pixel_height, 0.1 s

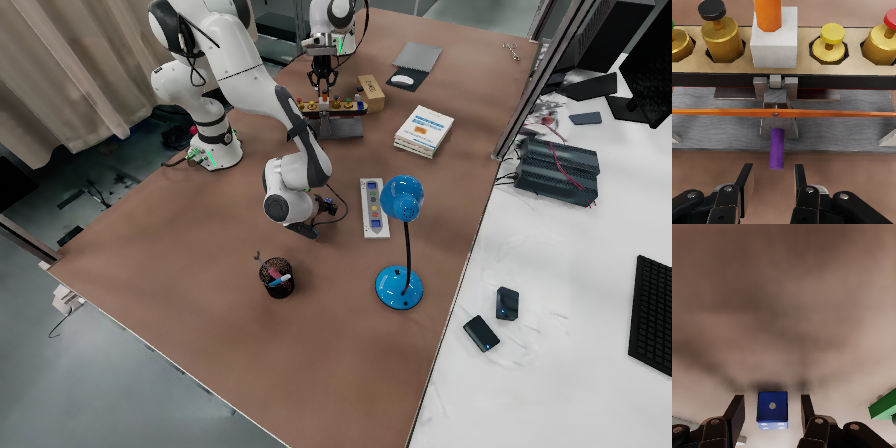R -39 832 693, 32 71 63, -89 0 46, 48. L -59 743 1247, 3 81 -58, -100 0 -5, 36. Camera 849, -1 81 59, 100 1 0

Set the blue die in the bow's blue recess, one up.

R327204018500500500495 L324094106500500500499
